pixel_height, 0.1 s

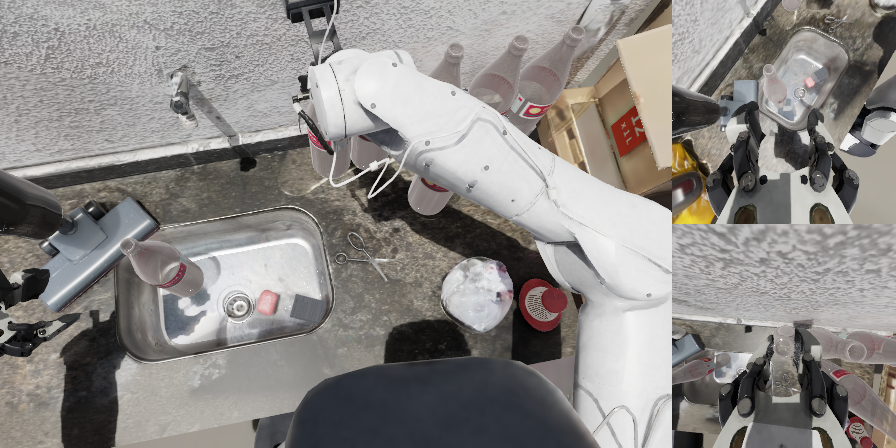R -14 590 423, -18 73 66, 96 0 27, 26. L -399 661 92, 55 64 53, 69 0 -72, 62. Camera 1053, 0 95 30, 100 0 0

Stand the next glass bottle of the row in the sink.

R313071492500500500474 L058299392500500500502
